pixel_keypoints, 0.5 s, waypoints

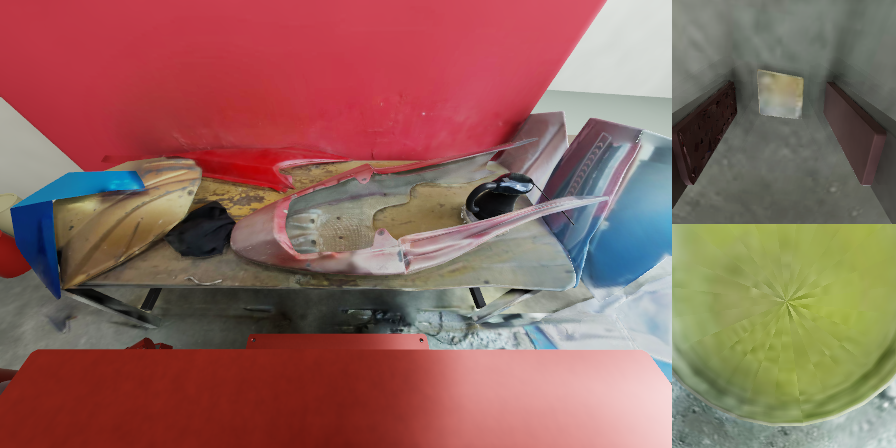R 644 636 735, 15 52 84, 55 66 -51, 94. L -615 581 877, 0 61 79, -17 -78 60, 50. Base. Camera 597, 0 -61 -79

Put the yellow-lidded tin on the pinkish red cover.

R724803507683763506718821507 L323721503343712499340739507 B499500500
